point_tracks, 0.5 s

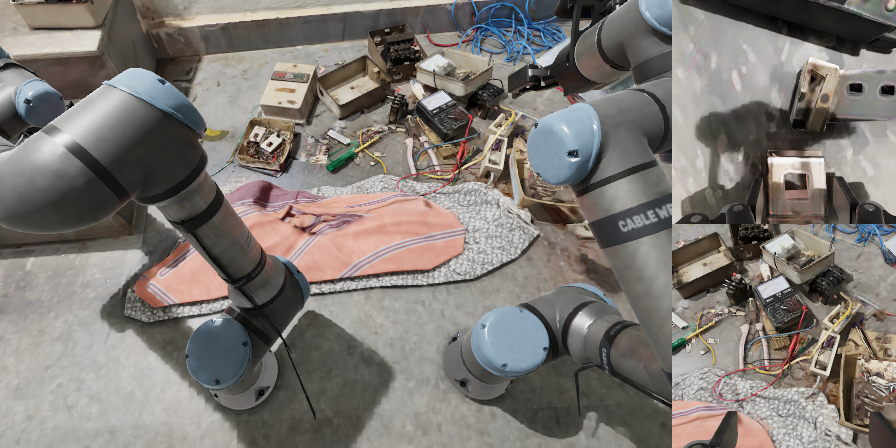R 356 -232 701, 1 -3 100, 100 -3 -1, 87. L -630 -146 984, 2 50 87, 17 -86 49, 52. Camera 942, -2 -50 -87
0: (580.2, 67.0, 0.581)
1: (508.4, 92.9, 0.701)
2: (569.7, 91.0, 0.700)
10: (49.0, 130.9, 0.880)
11: (87.1, 153.7, 1.001)
12: (73.2, 176.5, 0.967)

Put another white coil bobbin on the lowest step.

0: (580.2, 67.0, 0.581)
1: (508.2, 92.9, 0.701)
2: (569.9, 90.9, 0.700)
10: (88.6, 107.1, 0.874)
11: (127.4, 134.8, 0.992)
12: (103.6, 153.2, 0.964)
